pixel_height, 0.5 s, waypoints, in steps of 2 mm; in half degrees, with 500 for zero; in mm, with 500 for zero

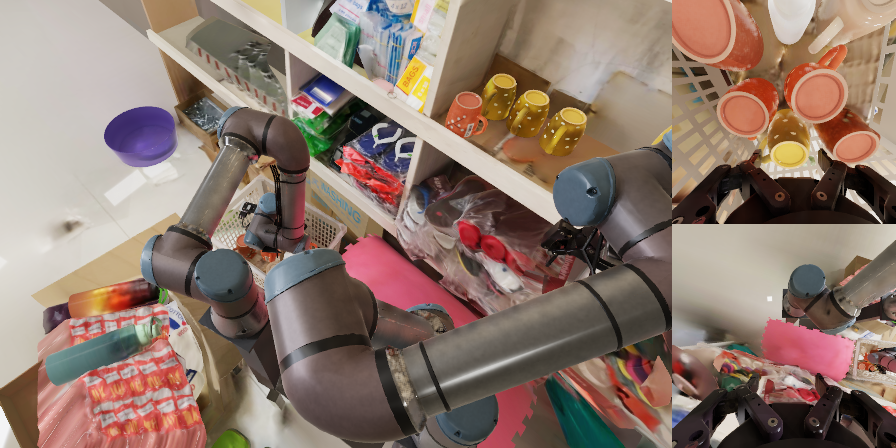R 420 646 339, -1 100 0, -88 0 48, 88. L -307 1400 955, -27 90 33, -76 1 -65, 88. Camera 1723, 0 82 57, 100 0 0

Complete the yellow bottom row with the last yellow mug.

R574272539500501499500 L262226156499501500499
